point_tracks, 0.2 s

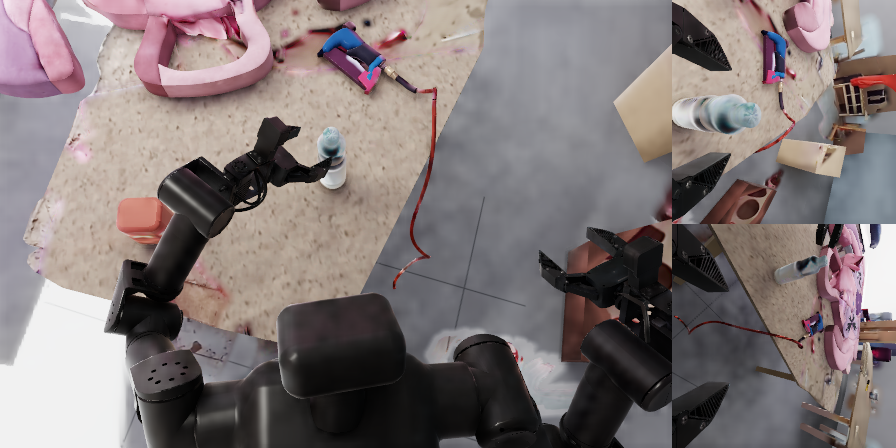R 435 30 921, -32 -52 79, 91 -41 10, 103. L -43 -180 1071, 61 -40 68, 70 68 -22, 98. Camera 1209, -1 -31 -95
0: (605.4, 276.5, 0.826)
1: (530.7, 252.3, 0.915)
2: (584.6, 226.5, 0.928)
10: (280.9, 161.3, 0.989)
11: (335.2, 161.7, 1.058)
12: (299.6, 128.3, 1.084)

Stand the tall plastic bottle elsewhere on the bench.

10: (285.4, 159.5, 0.996)
11: (338.5, 159.7, 1.065)
12: (304.3, 127.7, 1.091)
